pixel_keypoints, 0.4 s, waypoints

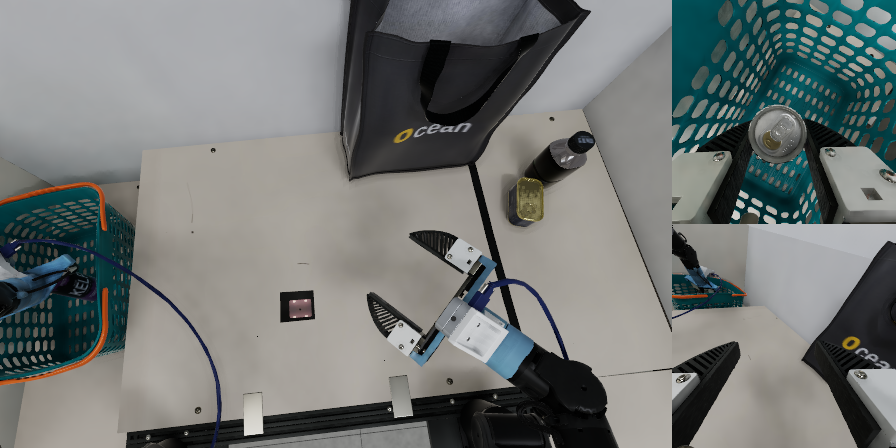R 87 66 491, -74 -53 42, 56 -82 -6, 95. L -604 121 732, -29 -1 96, 72 -66 22, 55. Camera 716, -1 -32 -95

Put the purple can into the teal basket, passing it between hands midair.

R634649498536617500584517500 L188601496241561501198609492
